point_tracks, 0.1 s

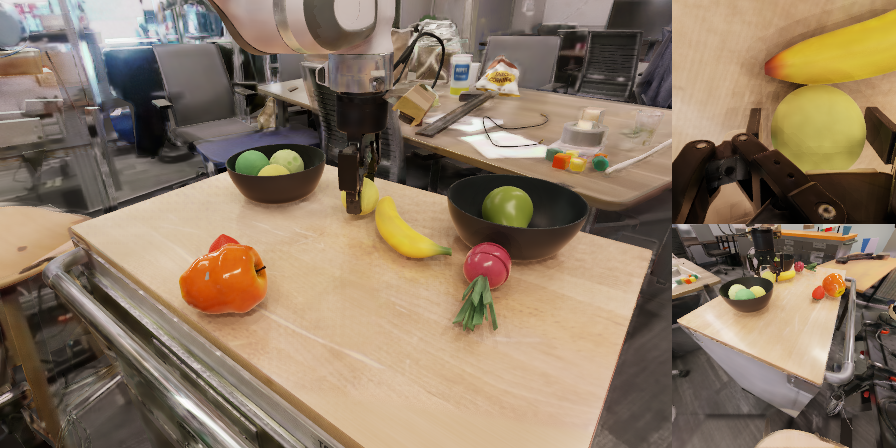R 39 -36 643, 2 89 45, -33 43 -84, 73. Camera 292, -3 -88 -47
0: (360.8, 125.1, 0.589)
1: (368.4, 190.3, 0.682)
2: (351.6, 213.2, 0.605)

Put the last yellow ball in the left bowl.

0: (359.6, 126.8, 0.587)
1: (365.0, 195.8, 0.665)
2: (355.3, 209.3, 0.622)
